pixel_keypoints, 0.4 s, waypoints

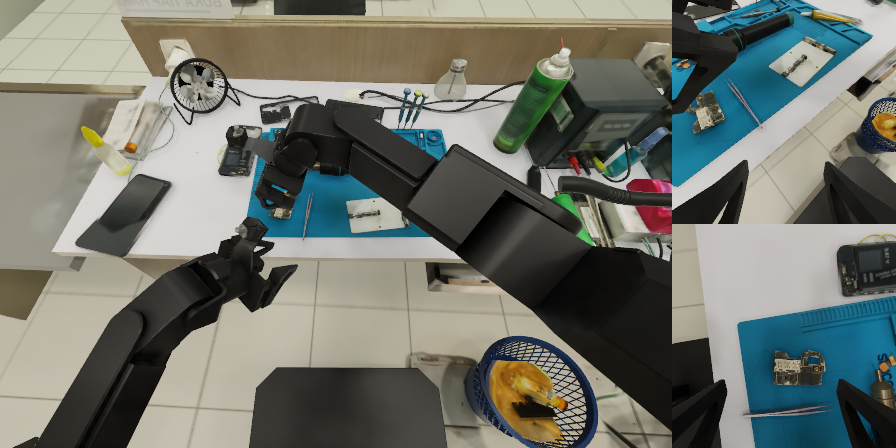R -119 -72 574, -47 36 81, 18 -86 48, 85. L -97 59 516, 57 -21 80, 72 59 -36, 58. Base. Camera 569, -1 -50 -87

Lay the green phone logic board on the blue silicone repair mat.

R462393499431480496447412501 L384588499461574499429529502 B500500500
